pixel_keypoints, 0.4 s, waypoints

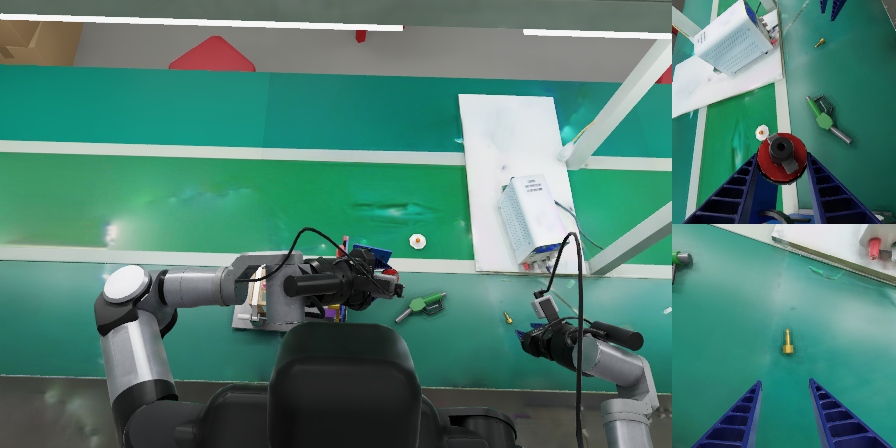R 463 256 1153, -21 -7 98, 93 -33 17, 41. L 109 114 1000, 73 5 68, -9 100 3, 41. Camera 1227, 1 -41 -91

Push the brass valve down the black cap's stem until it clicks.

R722680502677666502702649502 L511583500550587499551573501
